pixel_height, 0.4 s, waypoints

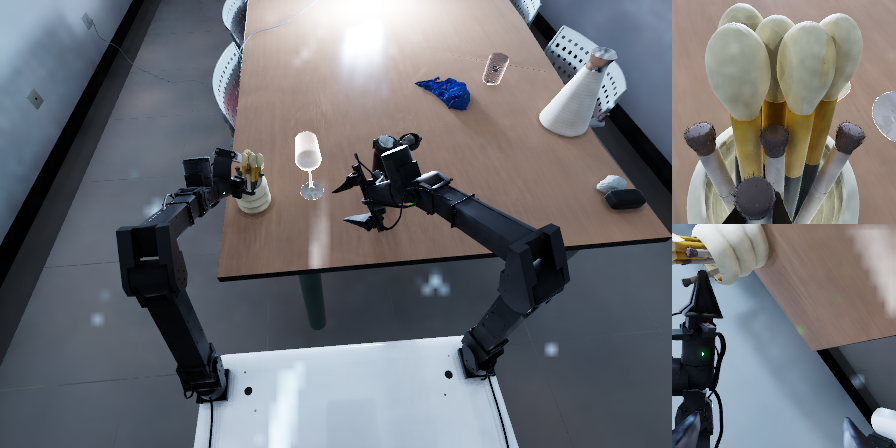R 4 679 527, -80 57 20, 37 72 -58, 69. L -287 758 680, 29 57 77, 94 -1 -34, 10. Camera 881, -1 82 57, 100 2 0

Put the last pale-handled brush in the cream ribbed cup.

R343205202501500499499 L242182120501502500515
